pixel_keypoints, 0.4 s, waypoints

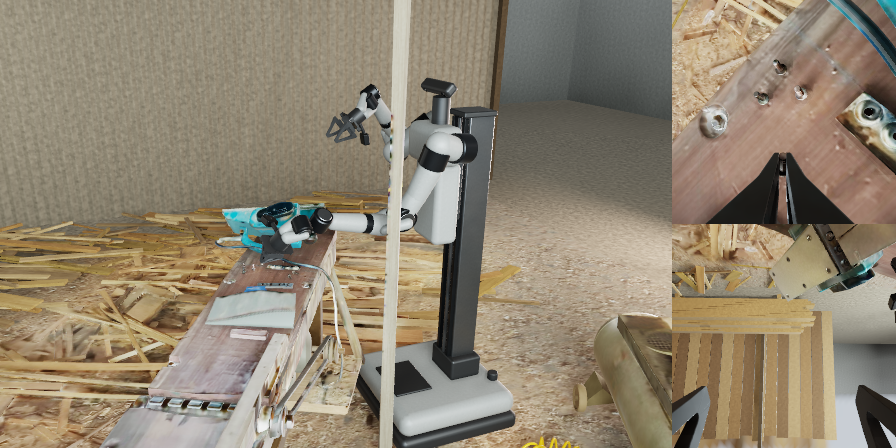R -10 -316 2167, -75 66 -4, 34 34 -88, 89. L -232 114 1896, -57 58 58, 75 6 66, 4. Camera 818, 0 -94 -34

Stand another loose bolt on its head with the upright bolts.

L443533504422553505419554508
